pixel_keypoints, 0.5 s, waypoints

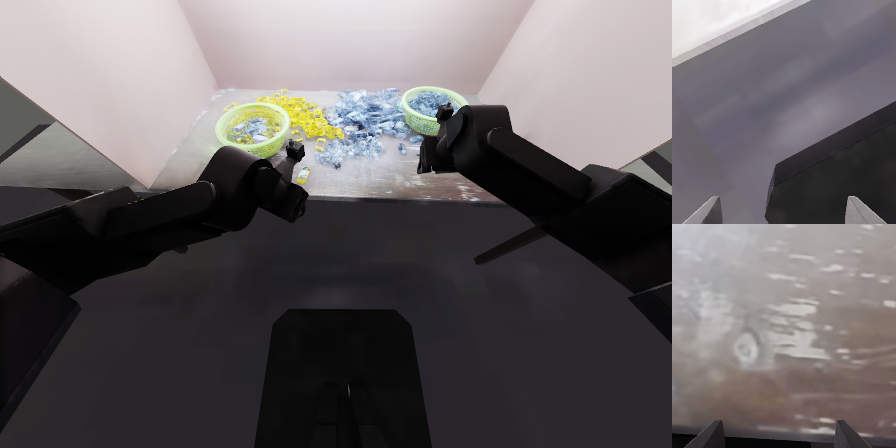R 242 -142 489, 0 17 99, 100 -1 0, 45. L -101 -40 430, 17 19 97, 88 41 -24, 52. Base. Camera 441, 0 -49 -87

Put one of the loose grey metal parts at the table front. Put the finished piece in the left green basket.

R621378500579419500606419500 L428444500468483502445466498 B525501500
